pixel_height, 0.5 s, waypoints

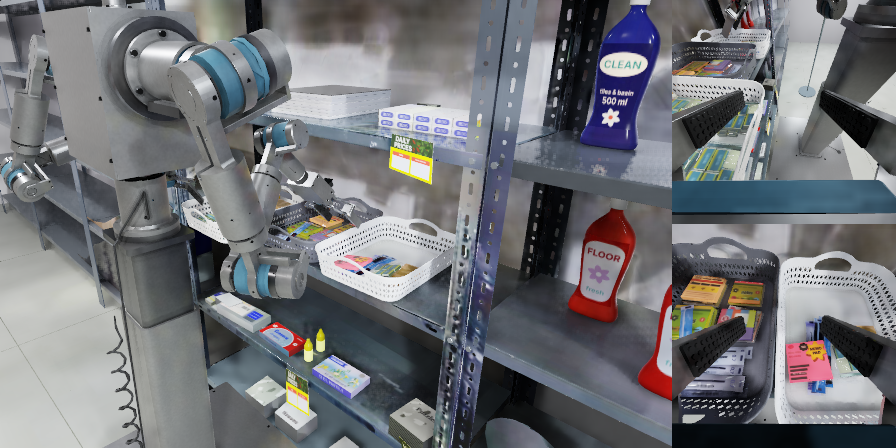R 29 447 1148, 50 71 50, 75 -7 -65, 92. L -415 439 1229, 69 45 -56, -63 0 -78, 93. Camera 551, 0 37 93, 100 -1 0

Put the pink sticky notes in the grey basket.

R356234095492505499501 L188208111500500500499
